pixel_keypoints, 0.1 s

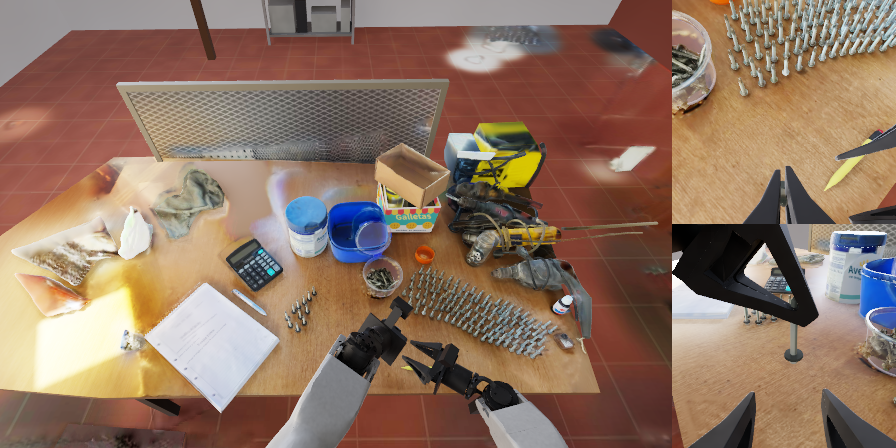R 186 317 825, -81 -34 47, 57 -64 52, 41. L 143 263 822, 50 6 86, 72 53 -45, 3. Base. Camera 952, -1 -64 -77

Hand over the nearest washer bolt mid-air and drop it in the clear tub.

R614722511564696512572670507 L538676500560661502555655498 B500500500
